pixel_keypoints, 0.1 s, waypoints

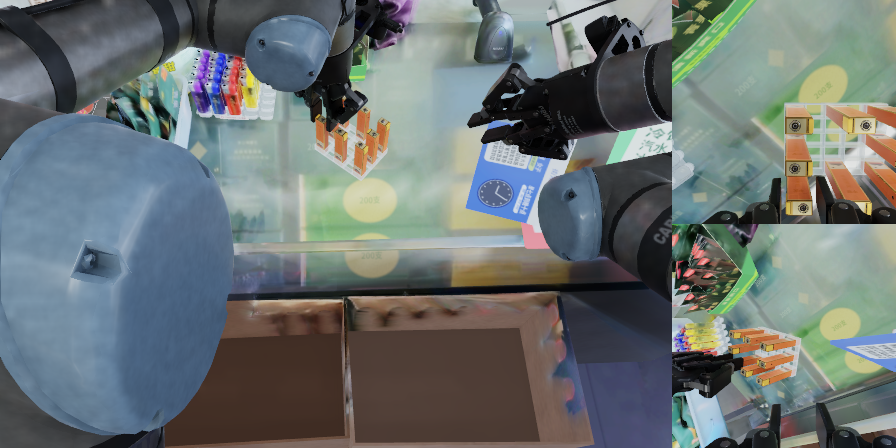R 189 -123 691, -56 5 82, 66 62 41, 28. L -18 -162 833, -2 45 89, 79 55 -26, 28. Camera 753, 1 -45 -89

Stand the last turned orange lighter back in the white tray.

R735323500636334498659377501 L470207426489315435460289438
